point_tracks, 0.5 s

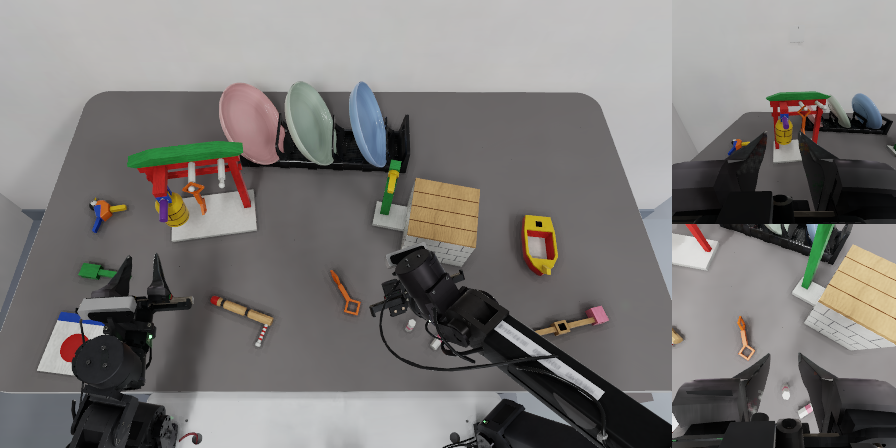R 124 111 800, -20 -8 98, 94 -31 16, 37. L -315 62 703, -7 -86 50, 100 -6 5, 39. Camera 880, 1 -45 -89
0: (429.2, 299.8, 0.683)
1: (388.8, 288.9, 0.796)
2: (416.8, 278.7, 0.805)
10: (130.6, 334.9, 0.643)
11: (161.2, 260.9, 0.704)
12: (124.2, 263.2, 0.702)

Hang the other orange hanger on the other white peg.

0: (362.7, 280.3, 0.725)
1: (339.3, 296.1, 0.833)
2: (364.0, 281.9, 0.846)
10: (121.2, 350.3, 0.632)
11: (164.1, 285.5, 0.720)
12: (128.2, 285.8, 0.719)
